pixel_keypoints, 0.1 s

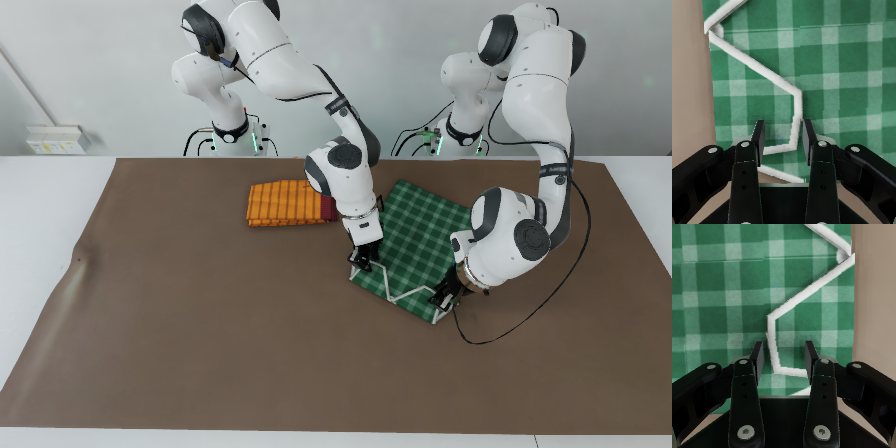R 91 99 987, 22 68 70, -53 69 -50, 40. L 246 173 933, -24 44 87, 54 -68 49, 36. Camera 879, 1 -59 -81

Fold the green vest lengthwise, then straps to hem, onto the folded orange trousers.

R527511500539546498530568502 L626582500604593498596616502
